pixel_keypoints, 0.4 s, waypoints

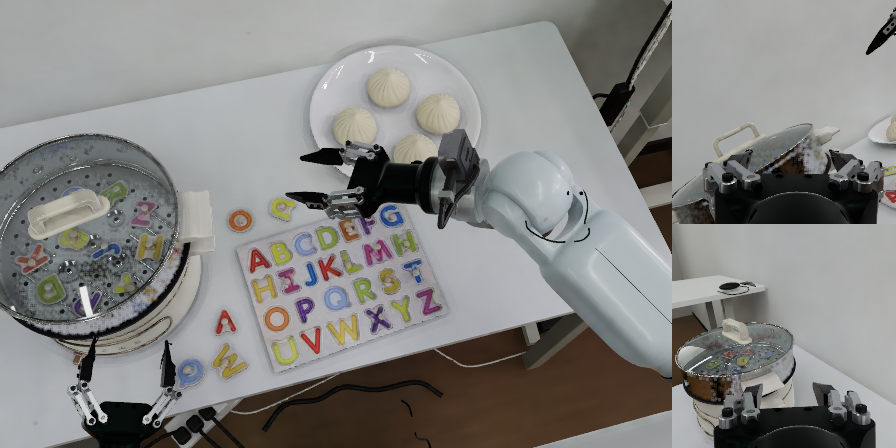R -47 -62 880, -90 -9 44, 30 -84 45, 59. L -263 150 865, -1 -92 38, 90 16 40, 83. Camera 1071, 0 -42 -91

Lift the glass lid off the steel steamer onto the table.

R427370486349456478348381474
